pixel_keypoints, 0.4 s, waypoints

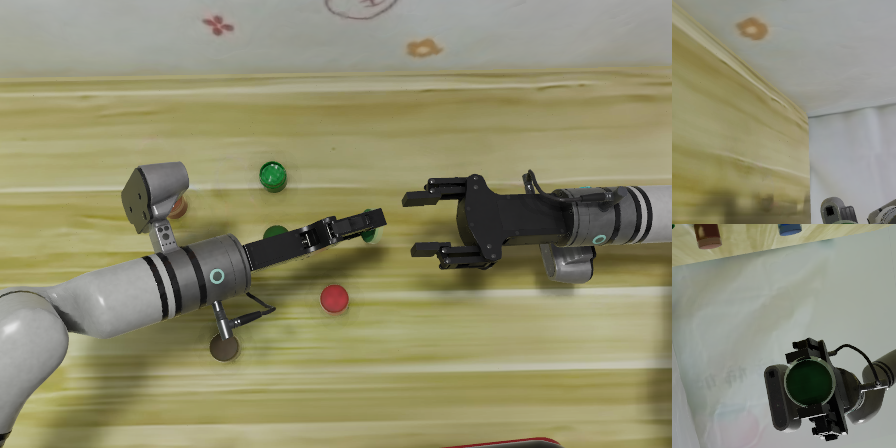R 82 0 638, -98 4 -21, 12 91 -39, 46. L 24 1 692, 84 -25 48, 43 -23 -87, 35. Camera 863, 0 -23 -97

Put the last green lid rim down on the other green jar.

R707492500583449501595552499 L391503615479473672450453629
